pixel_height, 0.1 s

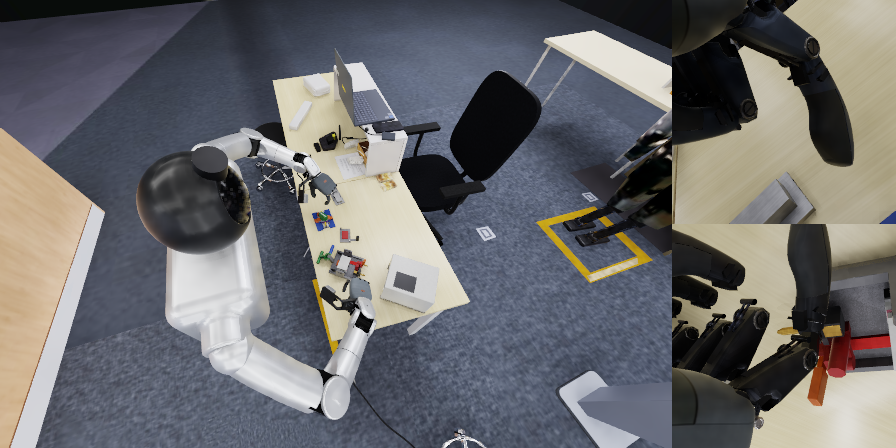R 34 1010 334, -34 94 2, 6 0 100, 38, tips 22 90 51, 6 152 133, -22 87 78, -43 102 82, -63 120 75. L -73 979 799, -8 100 5, -85 -9 52, 58, tips 20 -58 57, 16 -154 141, -18 -101 59, -38 -117 63, -56 -130 67. Camera 1081, 0 83 56, 100 0 0

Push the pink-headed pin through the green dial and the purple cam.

R344296071500500500502t500500500i500500500l500500500 L320197107501496501499t500500500i500500500
